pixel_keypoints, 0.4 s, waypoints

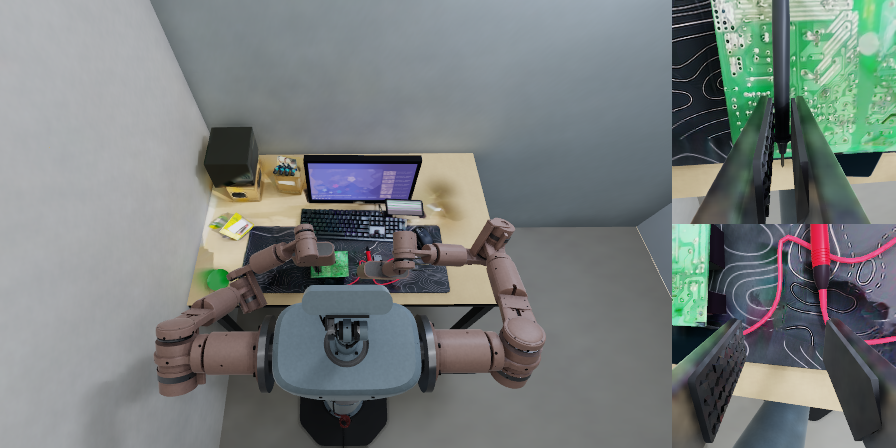R 124 185 1303, -21 21 95, 98 7 20, 43. L -67 169 1345, 9 46 88, 100 -4 -8, 8. Camera 1321, -1 -50 -86

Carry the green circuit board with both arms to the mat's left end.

R531584515506590503527568519 L478548501488566501477566502
